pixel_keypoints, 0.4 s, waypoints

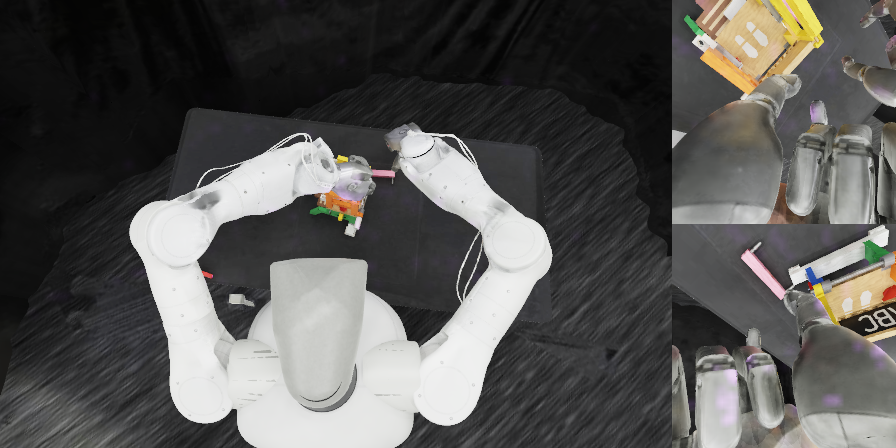R 170 -188 1197, 9 28 95, 9 95 -29, 45, tips -49 -70 200, -47 -125 201, -24 -78 98, -3 -82 92, 18 -87 80. L 62 -117 1083, 26 -32 91, 95 23 -19, 24, tips -44 76 196, -43 107 196, -25 75 101, -5 78 96, 15 80 86. Camera 1288, -1 -30 -96

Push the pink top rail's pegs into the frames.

R559395635554407622553432625r500500500 L513450500533437499515430501t500500500i500499500l500500500
